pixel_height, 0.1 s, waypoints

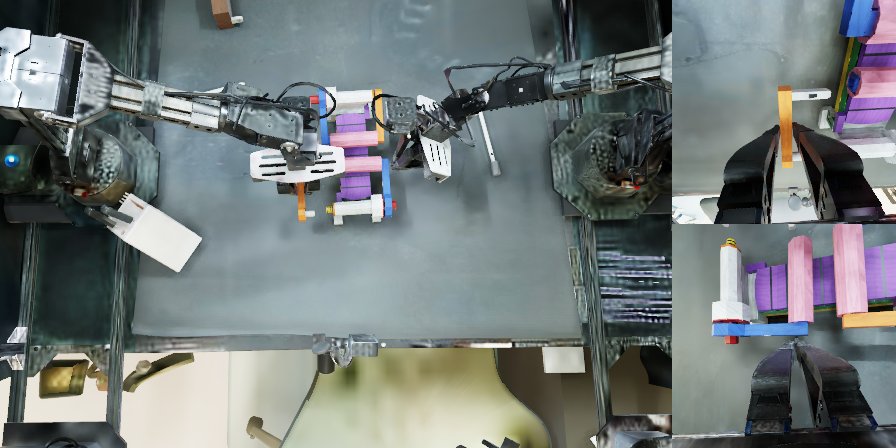R 100 972 289, -58 78 -25, -7 26 96, 0. L -72 967 241, 1 100 -10, 100 0 6, 11. Camera 1039, -1 98 18, 100 1 0

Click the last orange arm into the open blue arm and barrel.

R394165067500500500500 L301190072500501501489
